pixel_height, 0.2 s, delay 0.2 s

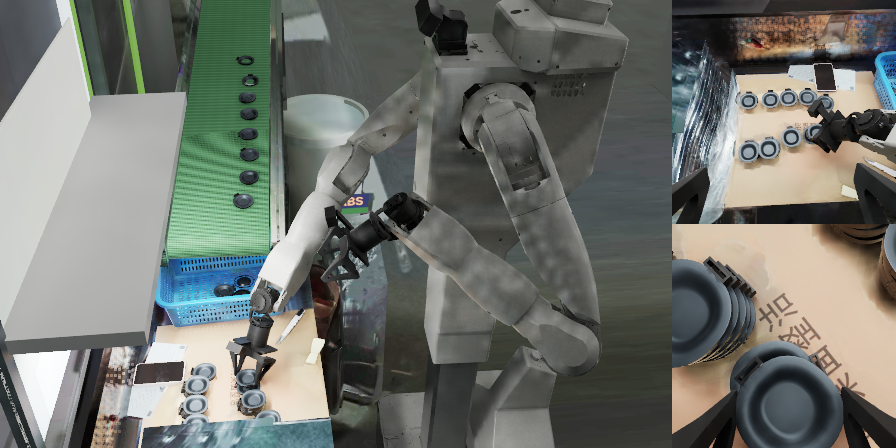R -235 1385 1314, -26 84 -47, -85 3 52, 63. L -24 944 1224, -79 61 -6, -7 1 100, 89. Base. Head -6 61. Camera 1418, 0 56 83, 100 0 0

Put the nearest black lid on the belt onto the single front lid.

R247381027500499501494 L325264474500500500500 B500500500
